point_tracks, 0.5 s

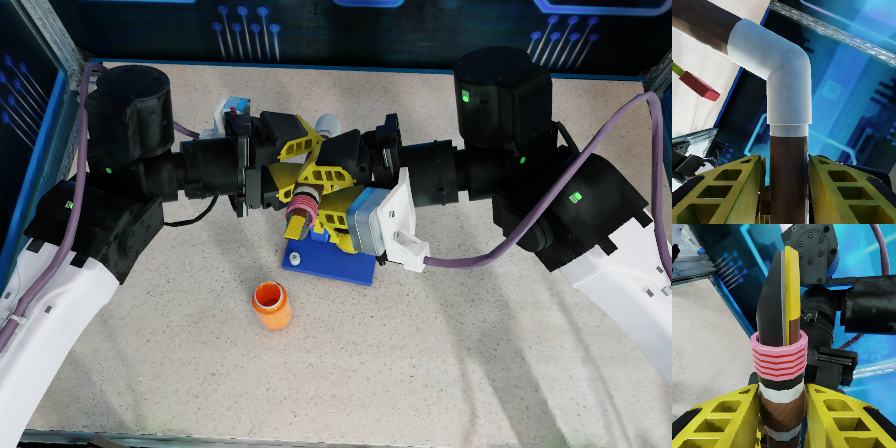R -21 -33 495, -97 12 22, -23 -79 -57, 28. L -24 -71 550, 92 -15 35, 11 -78 -62, 29. Camera 826, 1 -43 -90
0: (441.2, 172.5, 0.468)
1: (319.6, 210.0, 0.508)
2: (307.1, 168.6, 0.481)
10: (197.6, 169.7, 0.507)
11: (315.2, 136.6, 0.534)
12: (311.3, 176.8, 0.565)

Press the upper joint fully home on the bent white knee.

0: (441.7, 172.8, 0.467)
1: (322.5, 218.5, 0.514)
2: (304.5, 159.2, 0.475)
10: (196.6, 168.5, 0.507)
11: (312.7, 147.6, 0.544)
12: (311.2, 163.9, 0.556)
